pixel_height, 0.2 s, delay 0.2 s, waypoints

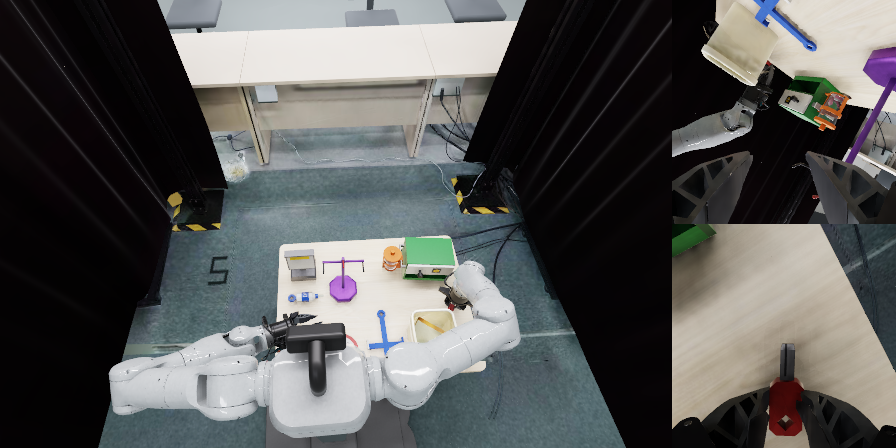R 444 1372 513, 1 100 -2, 86 -2 -50, 23. L -87 1191 403, 90 21 38, -43 48 77, 41. Camera 1414, -1 83 56, 100 2 0

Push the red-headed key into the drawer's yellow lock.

R443295110502461502477 L316320223500500499501
